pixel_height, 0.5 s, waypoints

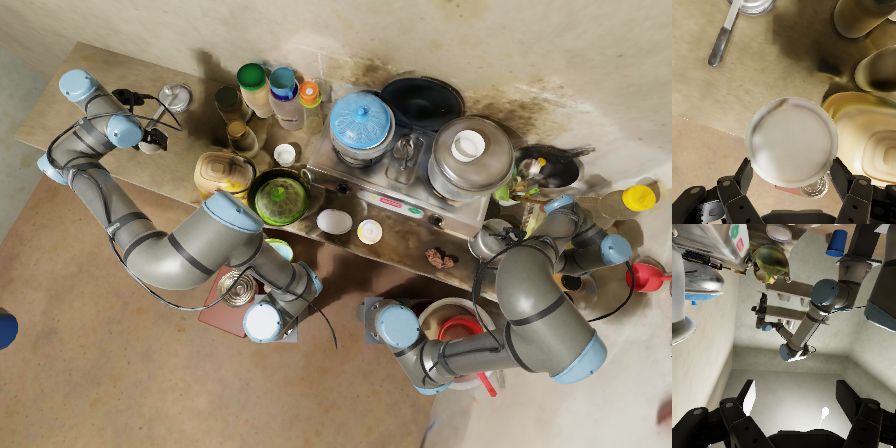R 432 904 132, -98 -17 9, -13 21 -97, 87. L -591 948 472, 0 100 1, 100 0 -1, 84. Camera 1192, 0 97 23, 100 0 0

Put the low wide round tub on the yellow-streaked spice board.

R485248288486511520501 L153148243500500500491
